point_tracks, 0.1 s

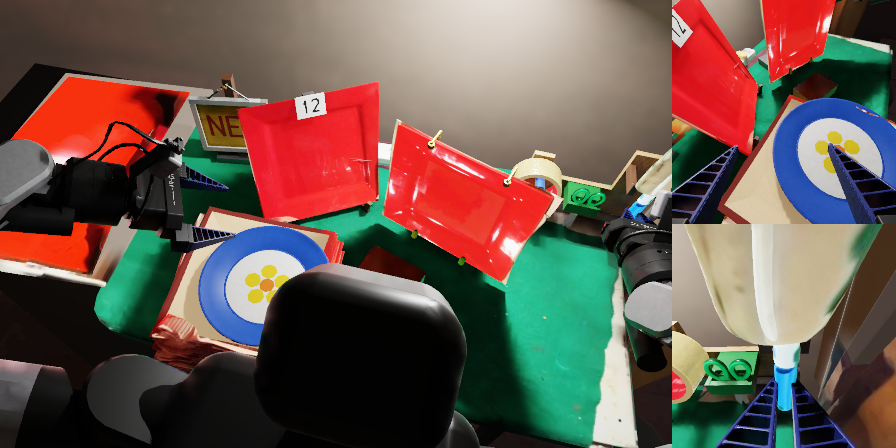R 516 -19 883, 26 -58 77, 96 23 -15, 15. L -174 -21 805, 85 9 51, 24 80 -55, 91. Camera 843, 0 -56 -83
0: (647.7, 256.3, 0.790)
1: (622.7, 210.5, 0.886)
2: (643.7, 215.1, 0.880)
10: (146.9, 202.3, 0.744)
11: (230.6, 239.5, 0.775)
12: (221.8, 184.0, 0.836)

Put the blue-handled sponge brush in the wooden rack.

0: (647.2, 253.0, 0.794)
1: (626.8, 208.8, 0.888)
2: (638.9, 211.4, 0.885)
10: (146.8, 202.3, 0.744)
11: (230.6, 239.6, 0.775)
12: (221.7, 183.8, 0.836)
